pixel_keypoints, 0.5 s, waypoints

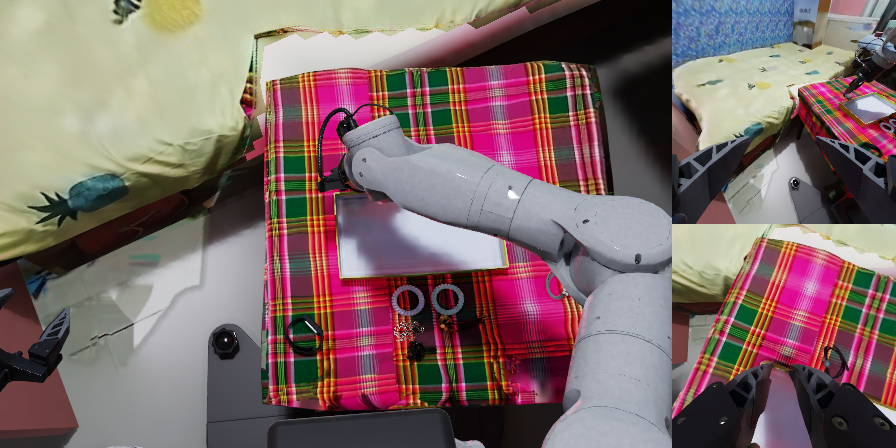R 31 -78 1146, -13 0 99, 92 -38 12, 24. L -401 110 912, 27 -59 76, 95 29 -11, 79. Camera 1169, 0 -27 -96

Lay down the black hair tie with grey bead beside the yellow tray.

R571381503548406504570395503
